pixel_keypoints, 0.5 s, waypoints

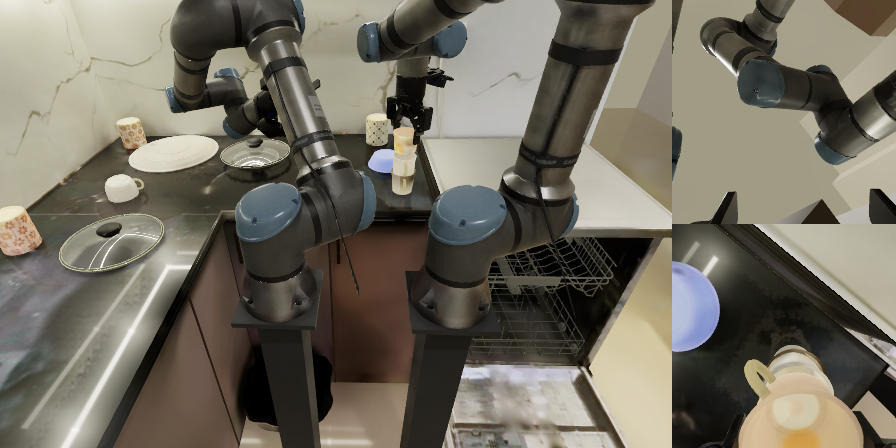R 192 -234 1059, 2 82 57, 60 45 -67, 72. L -71 -375 978, 75 -28 -60, 64 11 76, 87. Camera 579, -3 -82 -57

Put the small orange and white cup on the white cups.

R574312505563373492576382517 L441311499487292503456264496
